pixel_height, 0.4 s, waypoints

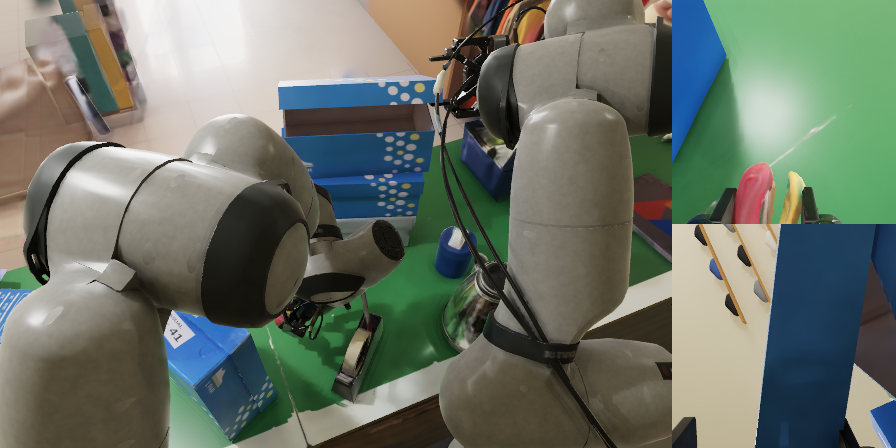R 176 568 799, -99 5 -10, 9 90 -42, 78. L -94 909 499, -50 86 10, 26 4 96, 40. Camera 1003, 0 78 63, 100 0 0

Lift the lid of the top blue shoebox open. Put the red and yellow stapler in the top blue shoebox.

R432082435 L286319105496500502460
